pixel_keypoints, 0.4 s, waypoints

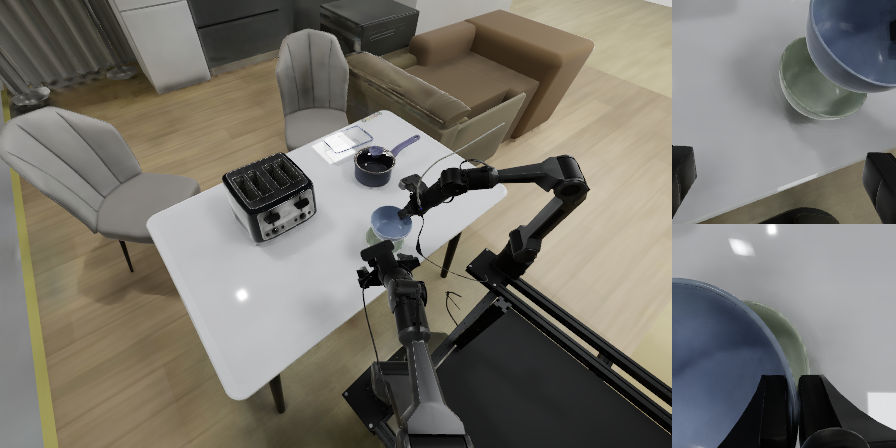R 223 -30 971, -38 38 84, 79 -33 51, 3. L 126 109 807, -6 -15 99, 94 -35 1, 87. Camera 893, 0 -61 -79

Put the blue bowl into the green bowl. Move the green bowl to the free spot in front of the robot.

R590466509566492511569489506 L557588493568552491527570494
